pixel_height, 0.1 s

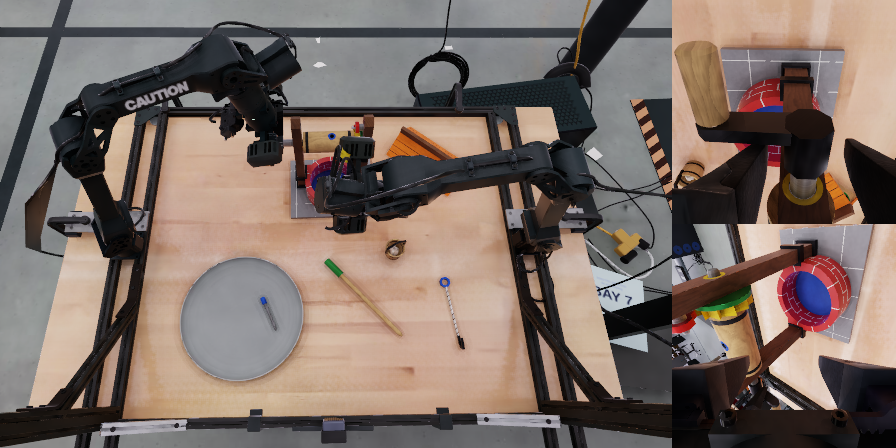R 19 738 383, -36 71 61, -7 63 -78, 69. L -103 741 468, 26 97 1, -4 0 100, 41. Camera 933, 2 93 36, 100 -2 0

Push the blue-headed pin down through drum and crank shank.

R345198178495504505501 L280142191500500500501
